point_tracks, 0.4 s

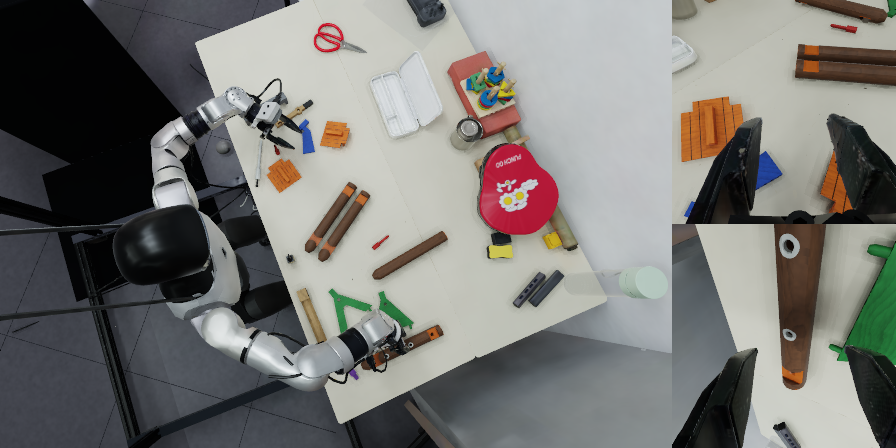R 162 294 936, 43 46 78, -35 -70 62, 53. L -109 -224 977, 82 49 28, -46 87 -17, 42. Camera 1040, 0 -19 -98
0: (384.5, 329.2, 0.843)
1: (407.1, 354.2, 0.913)
2: (393.7, 328.0, 0.958)
10: (254.0, 112.3, 0.943)
11: (288.7, 148.6, 0.971)
12: (300.1, 129.0, 0.982)

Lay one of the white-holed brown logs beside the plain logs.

0: (384.2, 331.2, 0.845)
1: (407.0, 357.1, 0.914)
2: (393.3, 330.7, 0.961)
10: (254.0, 112.3, 0.943)
11: (288.6, 148.8, 0.971)
12: (300.2, 128.7, 0.982)
